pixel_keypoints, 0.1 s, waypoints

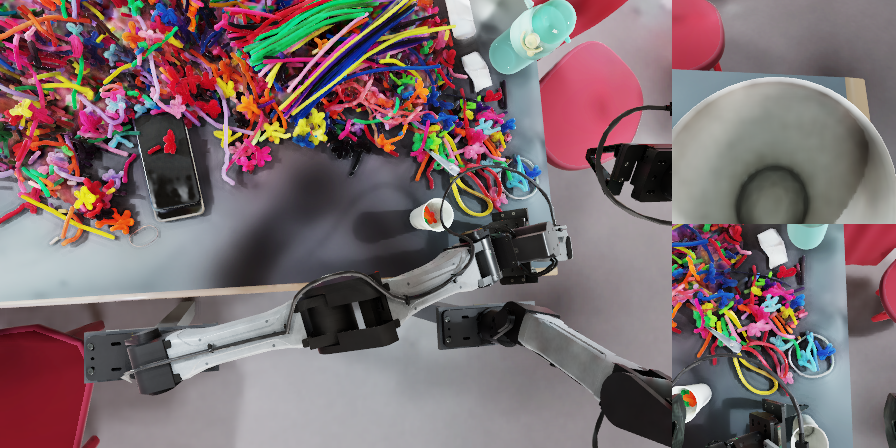R 398 -94 645, -23 -43 88, 97 -4 24, 98. L 370 41 922, 63 -2 78, 12 99 -7, 91. Camera 854, 23 -7 -97

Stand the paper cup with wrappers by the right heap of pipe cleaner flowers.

R861444500 L681537418708577424699482424
